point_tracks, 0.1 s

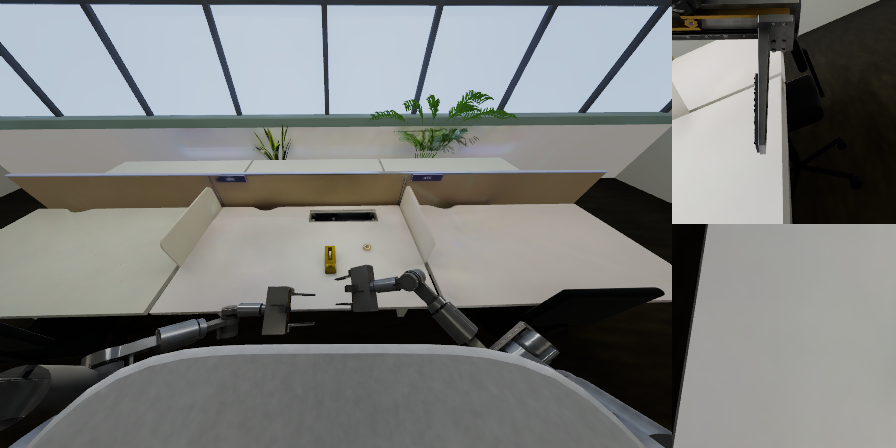R 12 292 812, -72 32 61, -5 -91 42, 94. L -94 329 726, 100 -1 1, 1 91 -41, 94. Base. Camera 893, 0 -74 -68
0: (361.2, 288.5, 0.738)
1: (339.5, 305.9, 0.788)
2: (338.1, 278.0, 0.836)
10: (280.5, 309.3, 0.725)
11: (311.0, 325.8, 0.703)
12: (312.3, 293.4, 0.750)
base: (0.000, 0.000, 0.000)

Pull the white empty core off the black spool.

10: (280.5, 309.3, 0.725)
11: (311.0, 325.8, 0.703)
12: (312.3, 293.3, 0.750)
base: (0.010, 0.000, 0.000)
